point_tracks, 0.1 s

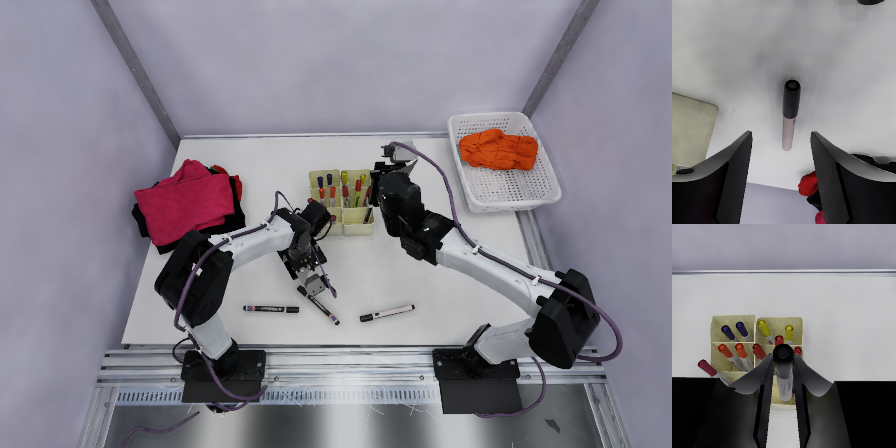R 97 -109 855, -13 -72 68, 99 -5 13, 14. L -108 72 1019, 0 37 93, -86 48 -19, 48. Camera 970, -2 -51 -86
0: (389.7, 213.3, 0.774)
1: (370.9, 177.1, 0.853)
2: (385.2, 176.6, 0.857)
10: (292.0, 235.5, 0.908)
11: (285.9, 256.2, 1.013)
12: (307.4, 244.1, 1.026)

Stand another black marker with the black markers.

0: (387.6, 210.8, 0.779)
1: (373.9, 171.4, 0.852)
2: (382.4, 171.3, 0.855)
10: (293.7, 242.7, 0.928)
11: (284.0, 261.7, 1.031)
12: (305.9, 251.6, 1.047)
